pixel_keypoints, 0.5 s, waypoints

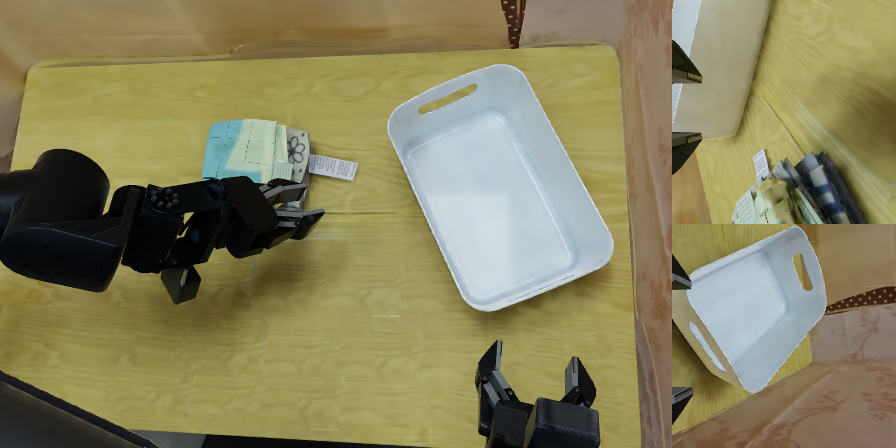R 212 145 632, 26 -65 71, 96 19 -18, 72. L -41 -24 761, 72 -15 68, -54 -74 41, 39. Camera 871, -15 -23 -96

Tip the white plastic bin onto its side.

R693855500651686501742718499 L438445473507425476508498496
